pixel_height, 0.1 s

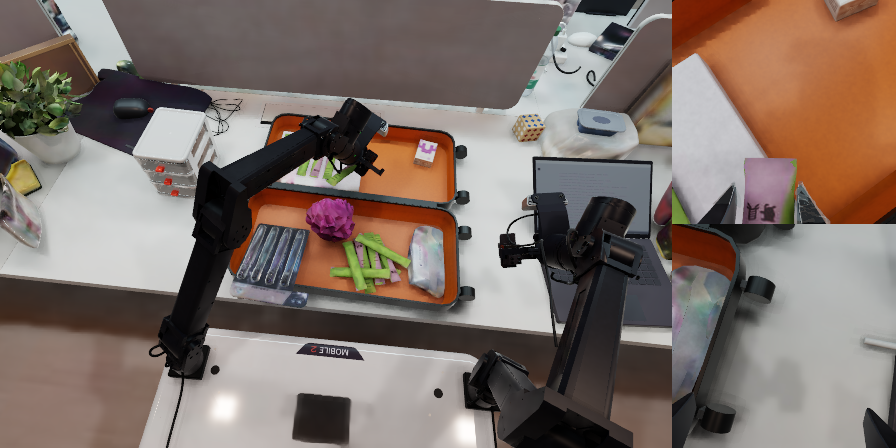R 387 655 354, -4 83 56, 100 0 7, 88. L 79 722 631, 37 80 47, 74 4 -67, 26. Camera 842, 2 85 52, 100 -2 0

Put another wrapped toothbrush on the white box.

L352143114505465494474
